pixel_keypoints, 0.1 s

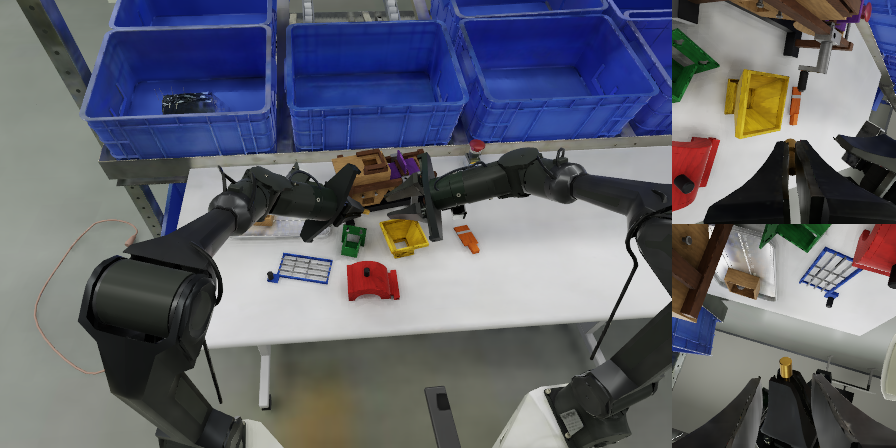R 104 -33 738, -86 22 46, 5 93 -36, 28. L 36 -29 741, 69 7 72, 52 -73 -43, 4. Camera 733, 0 -63 -78

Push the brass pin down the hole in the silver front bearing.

R615448512549460506553491509 L472466500522472502517482498
